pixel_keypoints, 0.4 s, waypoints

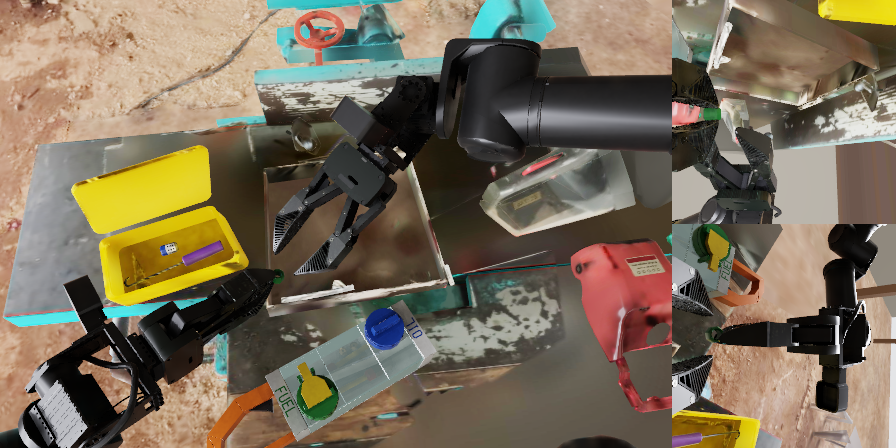R -60 47 650, -64 75 16, -67 -65 36, 38. L -85 73 647, 72 -44 53, 19 -62 -77, 12. Camera 757, 0 -48 -88

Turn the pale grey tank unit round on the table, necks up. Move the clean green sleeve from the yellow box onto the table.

R504468506458592509434553504 L352663500434578507433591493
